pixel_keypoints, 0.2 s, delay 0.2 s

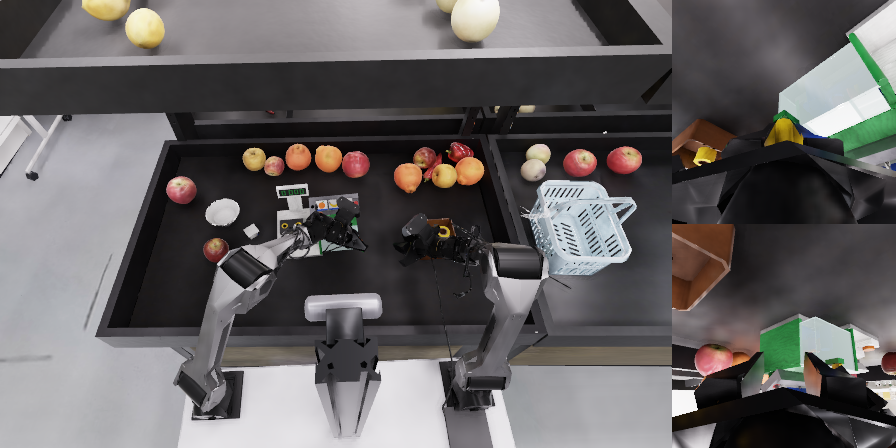R 190 52 1096, -55 -7 83, -68 62 -39, 36. L 43 39 1120, 33 16 93, -79 -49 37, 17. Camera 1084, -2 -54 -84

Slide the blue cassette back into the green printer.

R597534500573517502559537498 L501511499507512502523527496
